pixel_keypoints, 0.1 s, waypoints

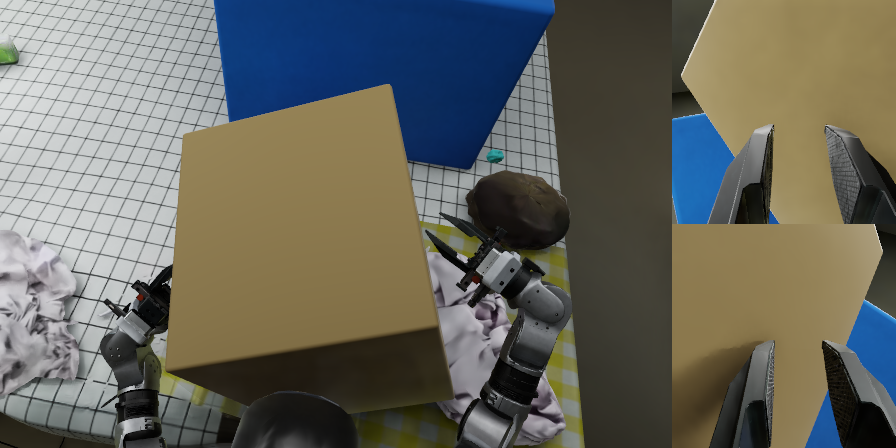R 140 5 696, -79 -61 11, 60 -79 -11, 26. L -213 69 752, 68 -69 -25, 73 68 8, 28. Camera 959, 9 -51 -86

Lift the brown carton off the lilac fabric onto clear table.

R669589504589525503607490504 L317646496376583498355553499
